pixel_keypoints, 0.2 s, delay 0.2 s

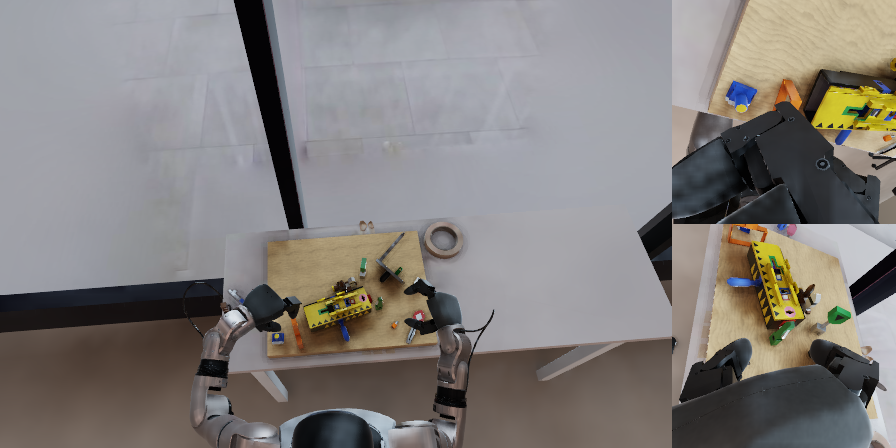R 172 192 1063, -74 6 67, -2 -100 6, 54, tips -14 43 129, -15 106 126, -47 34 57. L -123 233 1081, 41 63 66, 80 -60 7, 28, tips 25 60 120, 29 96 126, 51 33 44. Camera 1173, -2 -49 -87

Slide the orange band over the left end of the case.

R620626500574648499573596500t500501500i500500500 L438604500462641504446652503t500500500i500500500
